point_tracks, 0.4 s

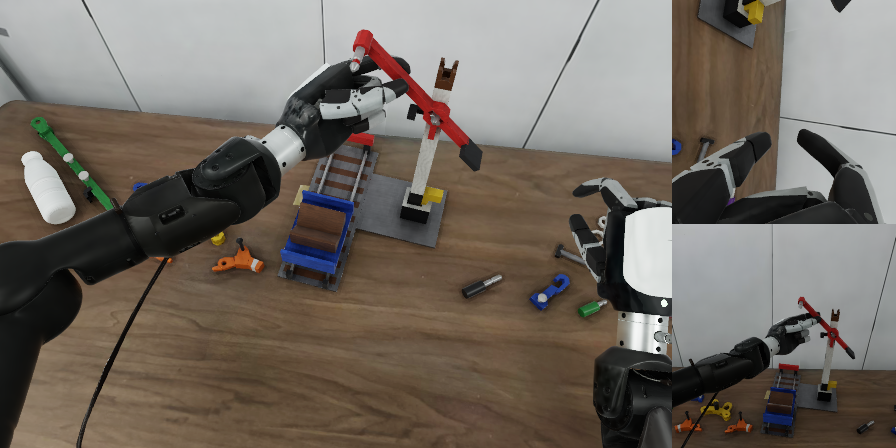R 302 -22 653, -16 -41 90, 1 -91 -41, 21, tips -8 135 177, -5 176 172, -12 129 110, -34 125 105, -51 127 109. L 78 -164 592, 84 -11 -54, 20 -85 49, 11, tips 50 141 167, 46 173 161, 41 132 105, 62 128 97, 78 128 96. Camera 759, -1 -47 -88
0: (645.0, 249.8, 0.545)
1: (575.6, 221.3, 0.661)
2: (582.2, 191.0, 0.644)
3: (-0.008, 0.135, 0.177)
4: (-0.005, 0.176, 0.172)
5: (-0.012, 0.129, 0.110)
6: (-0.034, 0.125, 0.105)
7: (-0.051, 0.127, 0.109)
10: (318.4, 103.4, 0.657)
11: (407.2, 69.2, 0.600)
12: (403.3, 88.8, 0.585)
13: (0.050, 0.141, 0.167)
14: (0.046, 0.173, 0.161)
15: (0.041, 0.132, 0.105)
16: (0.062, 0.128, 0.097)
17: (0.078, 0.128, 0.096)

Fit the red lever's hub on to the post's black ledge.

0: (644.9, 249.9, 0.545)
1: (575.1, 222.7, 0.662)
2: (582.4, 189.4, 0.643)
10: (321.9, 117.4, 0.679)
11: (398.7, 77.0, 0.607)
12: (396.1, 89.3, 0.597)
13: (0.050, 0.141, 0.168)
